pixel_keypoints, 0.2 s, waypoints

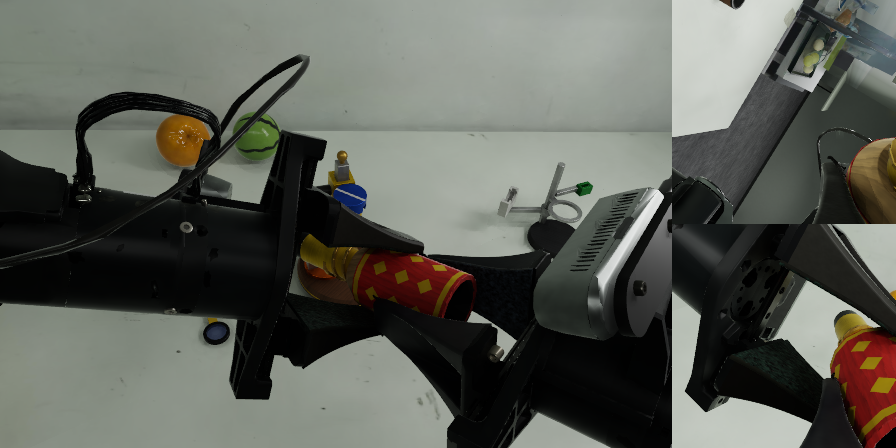R 47 41 323, -77 -28 57, 63 -49 60, 40. L 30 33 333, 90 14 41, 23 -96 -18, 40. Camera 527, 1 -74 -67

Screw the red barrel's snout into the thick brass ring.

R808749501572622539590593464 L346551499556562512547609490
